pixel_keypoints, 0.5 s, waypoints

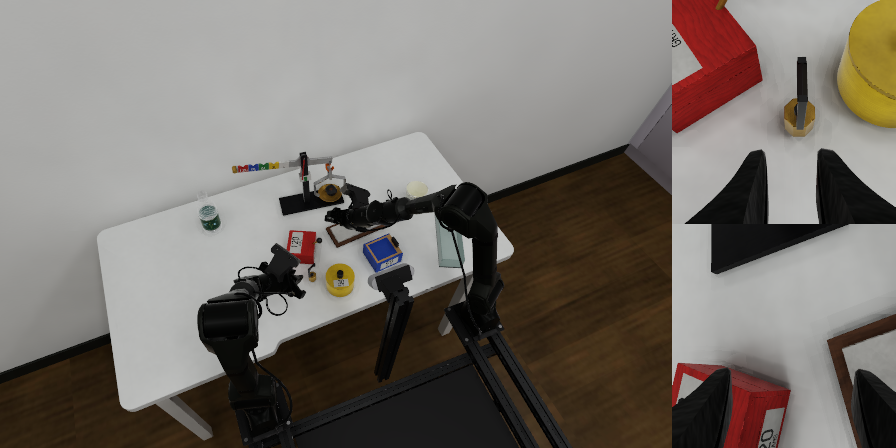R -2 -8 1340, -56 10 82, 82 20 53, 50. L -110 142 1229, 43 -6 90, 78 52 -34, 21. Camera 1181, 0 -58 -81

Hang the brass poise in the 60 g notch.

R521487517493479524510475516 L437587502467580501458570499
